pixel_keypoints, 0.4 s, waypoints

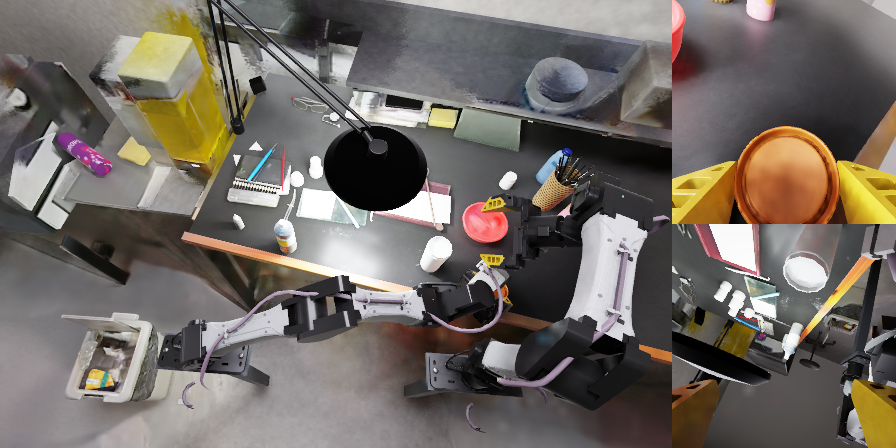R 304 18 728, -65 4 76, -8 99 -12, 85. L 388 165 899, 81 -12 57, 51 61 -61, 62. Camera 908, 0 -46 -89

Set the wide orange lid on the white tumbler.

R727509476663466478653537472 L618611424672585387646579413
